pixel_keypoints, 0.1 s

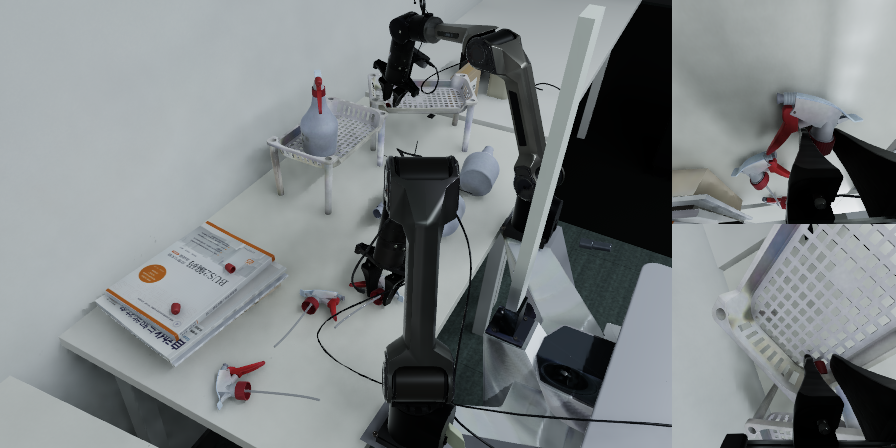R 147 -327 1536, -8 59 80, 68 62 -39, 25. L 86 137 1143, -16 88 45, 73 41 -54, 30. Camera 834, 0 -79 -62

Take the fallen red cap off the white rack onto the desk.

R561264503550313501560324503 L557525500553613502535596498
